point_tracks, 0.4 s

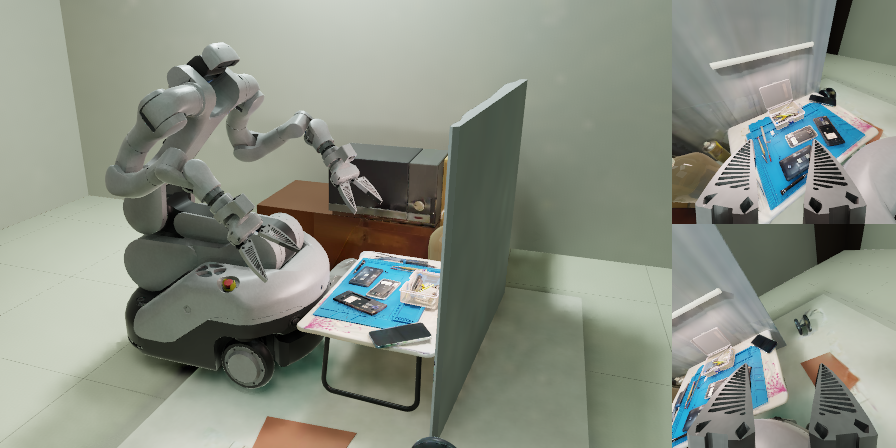R -149 107 1602, 70 71 -4, -60 57 -56, 119. L 104 -64 2019, 53 79 -32, -78 30 -55, 102. Camera 867, 0 -94 -34
0: (249.6, 232.1, 1.607)
1: (297.3, 248.4, 1.640)
2: (263.3, 279.8, 1.563)
10: (348.0, 178.0, 2.058)
11: (353.0, 210.1, 1.986)
12: (380.1, 200.1, 2.053)

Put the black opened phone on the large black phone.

10: (358.4, 179.7, 2.048)
11: (354.0, 214.3, 1.994)
12: (384.2, 208.0, 2.029)
